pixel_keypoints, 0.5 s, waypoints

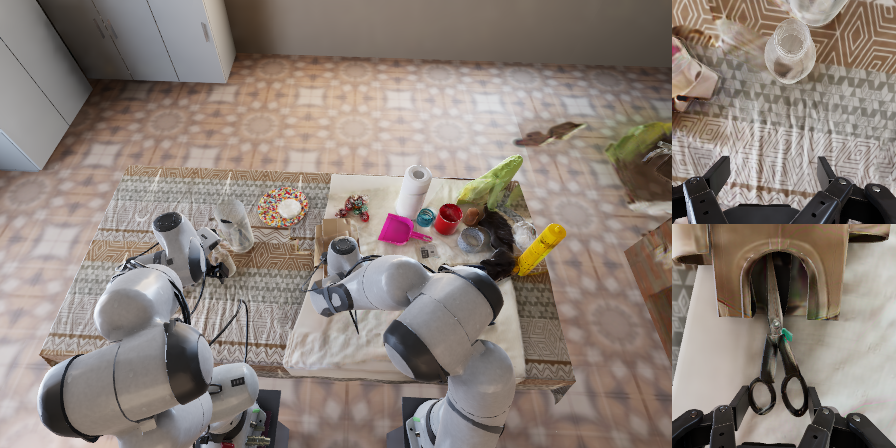R 16 258 1262, -1 58 82, 100 -5 5, 62. L -405 185 1166, -1 55 84, 100 -6 5, 88. Camera 1229, 1 -54 -84

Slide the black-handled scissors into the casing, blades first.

R505564531499589529510588528 L362561500389585500357588500
